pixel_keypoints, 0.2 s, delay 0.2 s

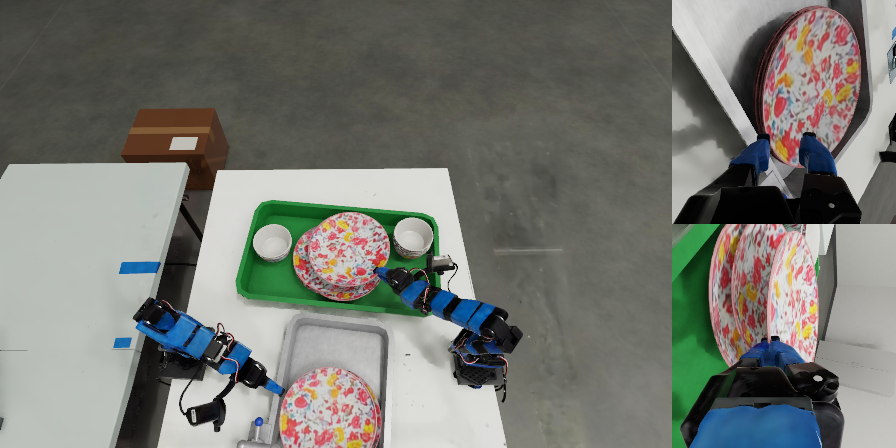R 103 109 885, -66 -32 68, -29 -72 -63, 2. L -132 340 766, 62 64 46, 61 -2 -79, 29. Camera 934, -1 -53 -85

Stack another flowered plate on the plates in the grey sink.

R586609479545578478543572483 L391689505440733508427721512
